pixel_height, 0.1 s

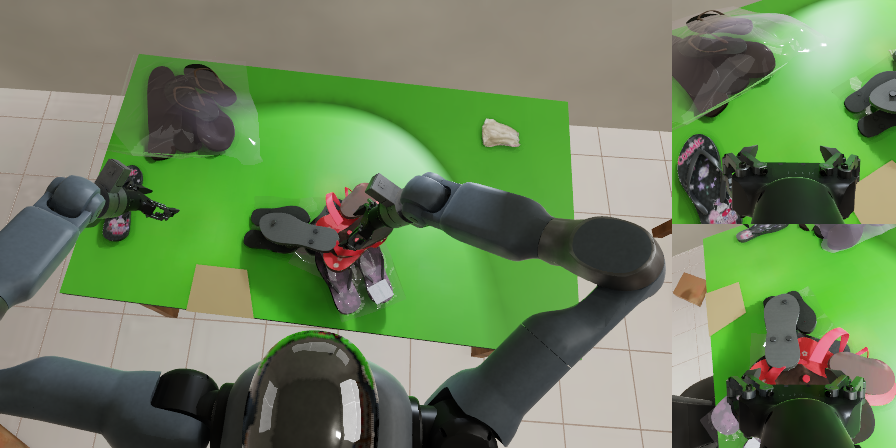R 40 1090 383, -49 87 8, 40 15 90, 93. L -427 1110 467, 25 90 37, 82 1 -58, 91. Camera 1257, 1 94 34, 100 -1 0

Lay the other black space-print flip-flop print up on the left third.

R333231160499495502501 L182209153498515501501
